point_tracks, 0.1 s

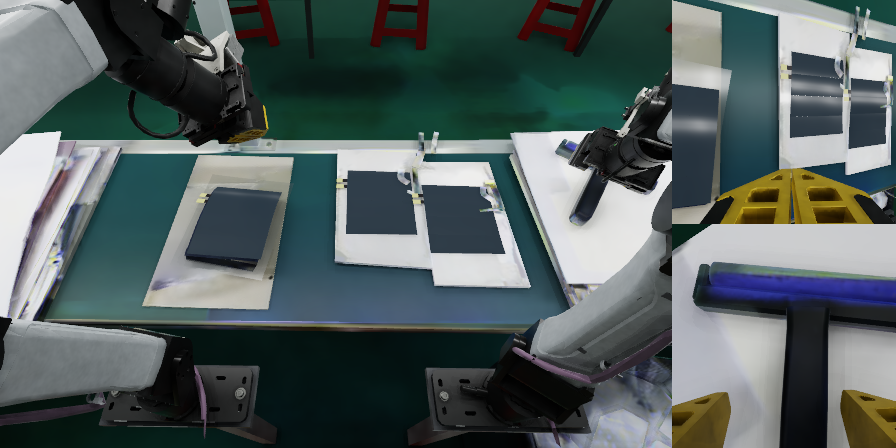R 471 -98 615, 31 5 95, 84 46 -30, 58. L -109 -131 479, 45 14 88, 88 -28 -40, 0. Camera 553, -1 -58 -82
0: (637.0, 152.1, 0.501)
1: (579.4, 159.8, 0.626)
2: (625.9, 178.0, 0.603)
10: (184.6, 86.0, 0.373)
11: (262.6, 126.4, 0.475)
12: (251.2, 131.9, 0.483)

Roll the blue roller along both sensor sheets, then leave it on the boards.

0: (640.7, 149.0, 0.504)
1: (591.0, 153.7, 0.627)
2: (638.8, 172.9, 0.599)
